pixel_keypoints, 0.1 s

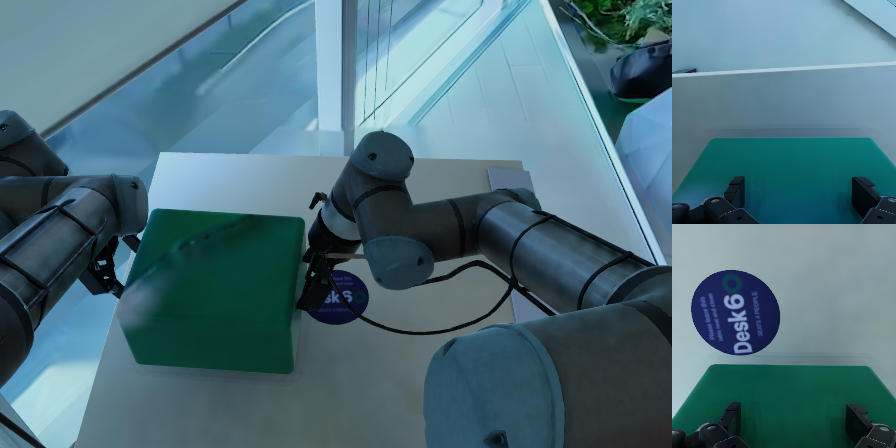R -49 97 1040, -36 60 72, -8 75 -66, 87. L -326 79 1051, 37 64 68, 7 -75 66, 88. Camera 975, 0 -66 -75

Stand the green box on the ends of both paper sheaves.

R562493524532519522529600521 L328477524374510521362586523
